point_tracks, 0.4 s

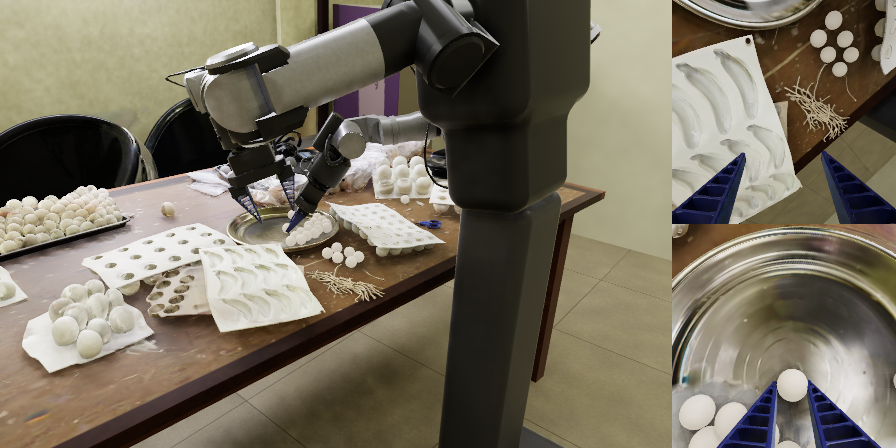R -122 8 1348, -60 73 32, 4 -38 93, 27. L -124 -24 1068, 34 85 40, 93 -36 -4, 69. Camera 543, 0 -92 -38
0: (316.2, 192.4, 1.309)
1: (287.9, 230.6, 1.326)
2: (290.1, 223.7, 1.370)
10: (252.5, 159.6, 1.021)
11: (296.2, 204.5, 1.066)
12: (256.0, 219.9, 1.070)

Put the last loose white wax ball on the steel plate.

0: (316.2, 191.6, 1.311)
1: (287.7, 230.4, 1.324)
2: (290.2, 222.1, 1.376)
10: (252.6, 159.6, 1.020)
11: (296.5, 204.4, 1.066)
12: (255.8, 220.0, 1.069)
